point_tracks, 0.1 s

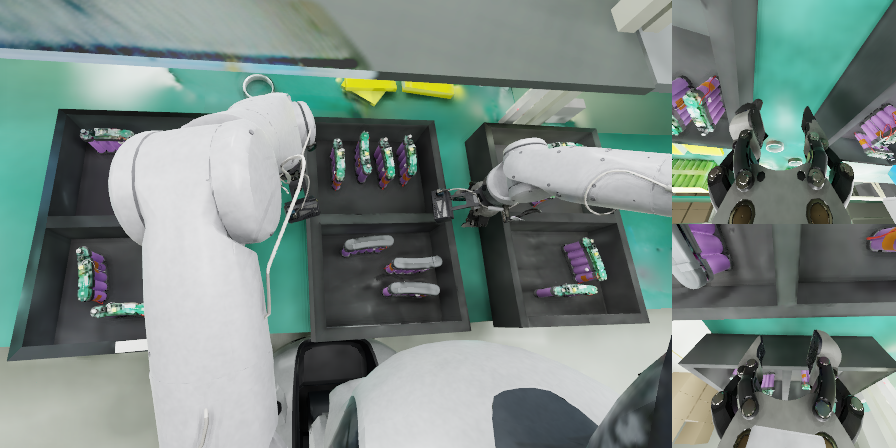R 313 -27 877, -15 28 95, -6 -96 28, 61. L -130 -89 822, -15 28 95, -92 30 -24, 50. Camera 927, 15 -28 -95
0: (491.1, 195.2, 0.764)
1: (466.3, 228.7, 0.866)
2: (461.2, 197.4, 0.889)
10: (279.6, 162.3, 0.709)
11: (264.7, 189.6, 0.814)
12: (293.9, 181.3, 0.831)

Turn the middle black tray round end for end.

0: (476.4, 195.5, 0.764)
1: (453.5, 229.0, 0.867)
2: (448.5, 197.2, 0.889)
10: (295.6, 161.5, 0.722)
11: (278.4, 186.9, 0.828)
12: (307.9, 181.8, 0.843)
